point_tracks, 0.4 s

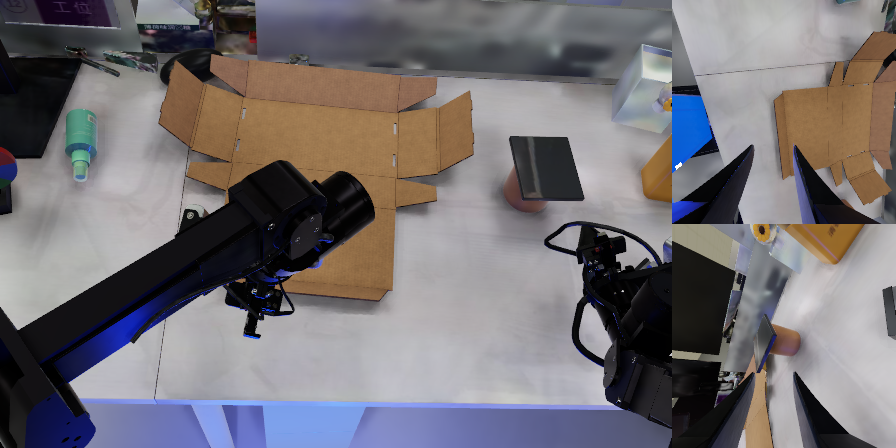R 350 25 887, -4 -66 75, 35 69 63, 40. L -99 51 769, -32 18 93, 19 -95 24, 43. Camera 857, 7 -51 -86
0: (620.1, 307.9, 0.797)
1: (585.9, 227.1, 0.867)
2: (590.2, 256.4, 0.906)
10: (276.4, 253.2, 0.657)
11: (259.5, 241.3, 0.777)
12: (247.8, 292.2, 0.761)

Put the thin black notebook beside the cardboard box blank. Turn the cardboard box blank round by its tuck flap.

0: (603.8, 306.7, 0.811)
1: (580.8, 220.6, 0.867)
2: (574.7, 247.5, 0.912)
10: (310.0, 265.2, 0.705)
11: (284.1, 249.7, 0.823)
12: (276.2, 298.9, 0.809)
